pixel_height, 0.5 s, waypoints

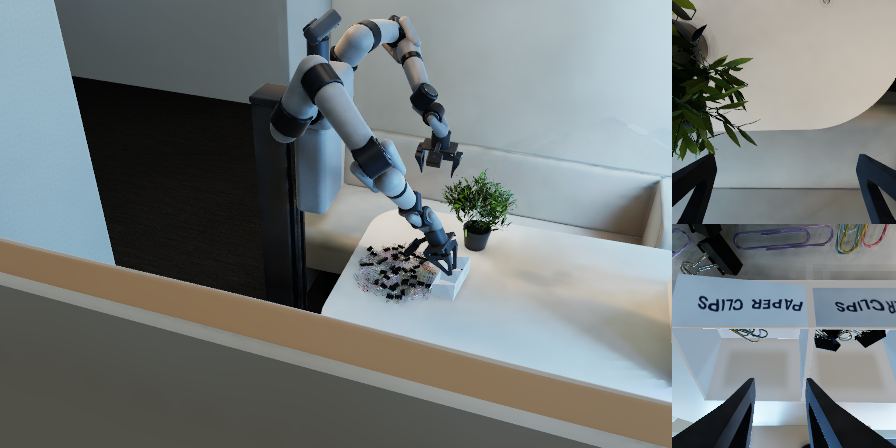R 328 1185 1505, 43 87 -25, 47 2 88, 32. L 310 1024 1785, -1 100 3, -95 -2 31, 89. Base. Camera 1248, 0 56 83, 100 0 0

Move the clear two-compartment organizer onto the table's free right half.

R452269060500499498501 L437171224 B500500500
